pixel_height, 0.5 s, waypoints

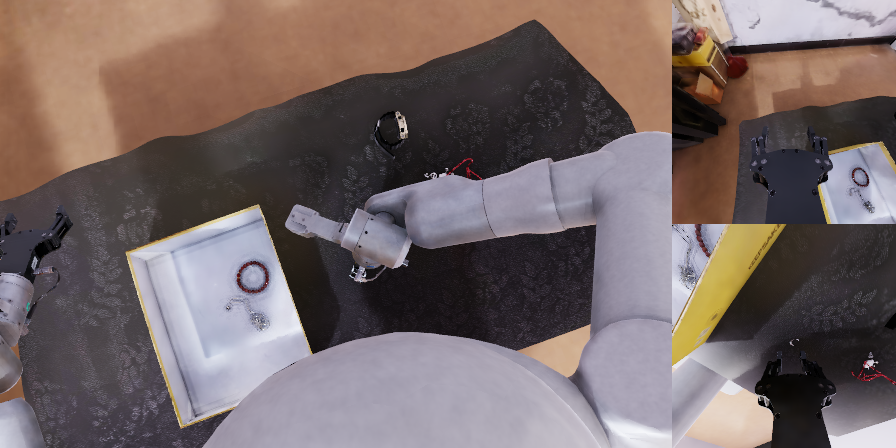R 49 1114 138, -3 100 1, 42 0 91, 32. L -452 929 177, -11 60 79, 99 -2 16, 69. Camera 1194, 0 98 18, 100 0 0

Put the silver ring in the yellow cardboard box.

R370261013498505495499 L036219265
